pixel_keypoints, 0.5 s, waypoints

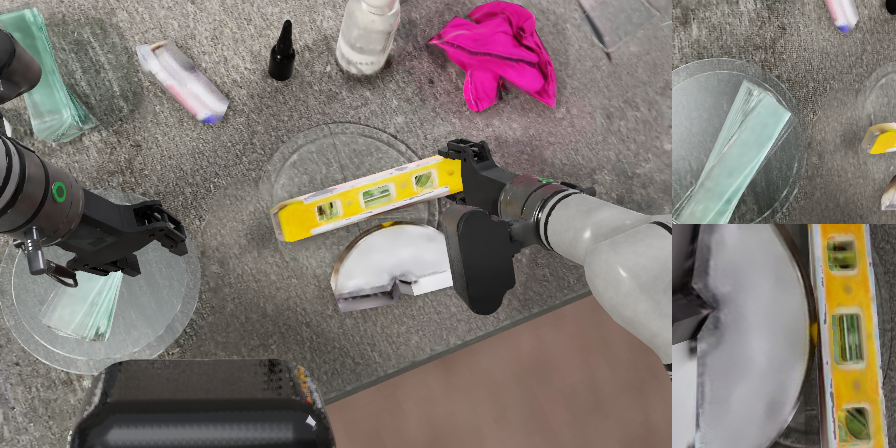R 130 -55 966, -35 -25 90, -20 -92 -33, 42. L -156 24 737, 31 25 92, 90 -39 -20, 39. Camera 864, 15 -41 -90

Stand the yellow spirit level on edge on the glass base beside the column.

R669440500614419493610393507 L231488501344524501288561500
